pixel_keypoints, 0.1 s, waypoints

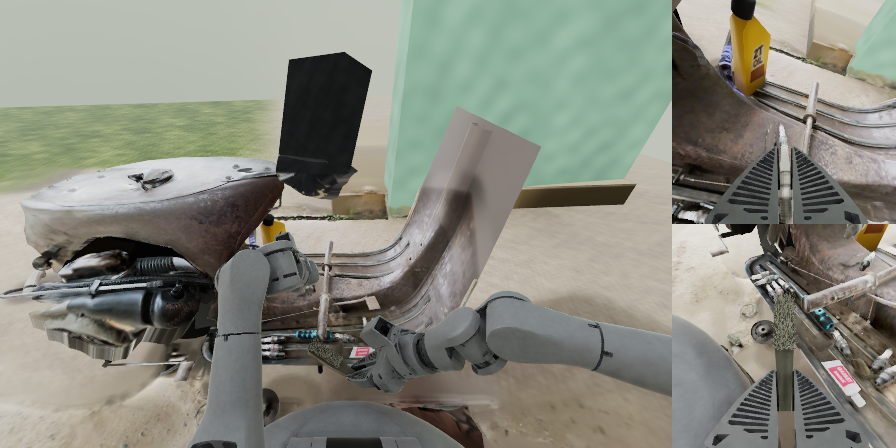R 44 360 653, -51 54 67, 50 -46 74, 20. L -91 157 797, 3 25 97, 94 -32 6, 16. Base. Camera 735, 0 -84 -54

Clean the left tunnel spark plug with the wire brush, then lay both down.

R556702500519720509524709487 L461593441477591448469593452 B499500501
